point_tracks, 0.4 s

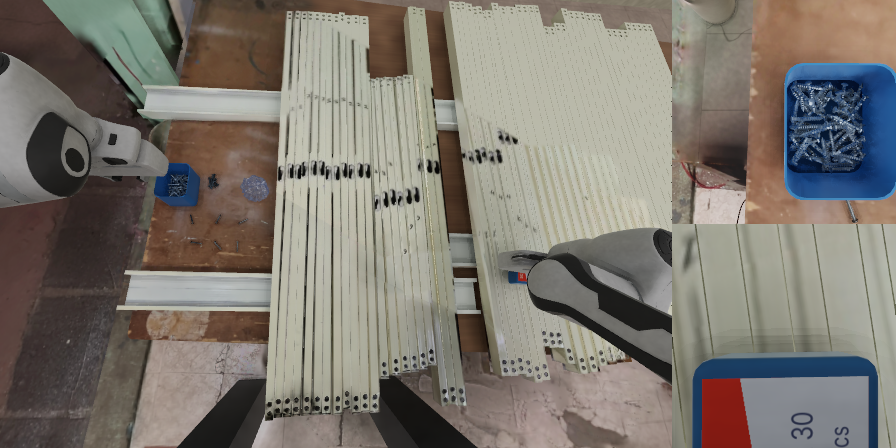R 459 111 661, -10 26 96, 98 17 5, 53. L -445 -102 585, -9 28 96, 100 0 10, 40. Camera 741, 9 -28 -96
0: (571.1, 264.0, 0.545)
1: (510.9, 267.3, 0.659)
2: (539.5, 272.2, 0.663)
10: (84.7, 145.4, 0.470)
11: (143.8, 176.6, 0.588)
12: (113.8, 176.3, 0.582)

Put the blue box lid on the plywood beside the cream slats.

0: (546.3, 260.9, 0.513)
1: (488.9, 268.8, 0.624)
2: (516.6, 267.8, 0.632)
10: (84.7, 145.4, 0.470)
11: (144.2, 176.6, 0.588)
12: (113.4, 176.2, 0.582)
